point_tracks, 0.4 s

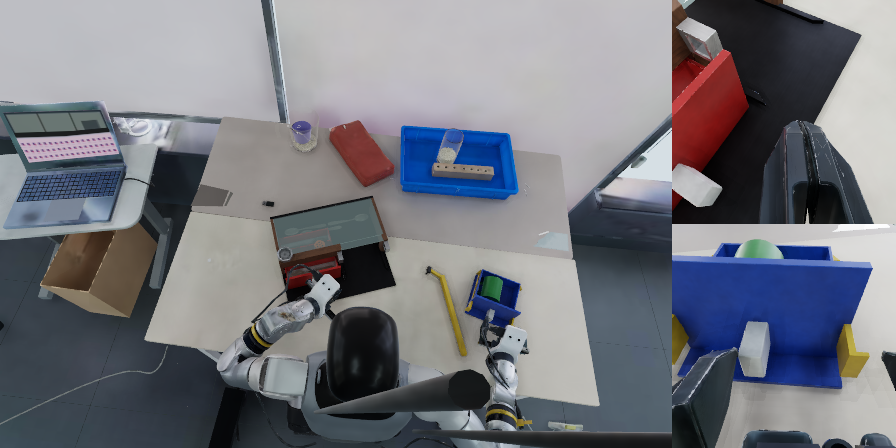R 438 267 1056, 32 -58 75, 94 30 -16, 80. L 8 177 1062, 59 -23 78, 69 64 -34, 0. Camera 1093, 1 -48 -88
0: (502.1, 363.5, 0.966)
1: (483.5, 318.8, 1.064)
2: (521.6, 331.7, 1.048)
10: (310.3, 308.4, 0.969)
11: (341.8, 293.3, 1.058)
12: (336.6, 288.1, 1.065)

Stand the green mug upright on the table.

0: (530.6, 362.1, 0.918)
1: (492.7, 320.8, 1.015)
2: (531.7, 322.9, 1.018)
10: (310.2, 308.3, 0.969)
11: (341.7, 293.3, 1.058)
12: (336.5, 288.0, 1.065)
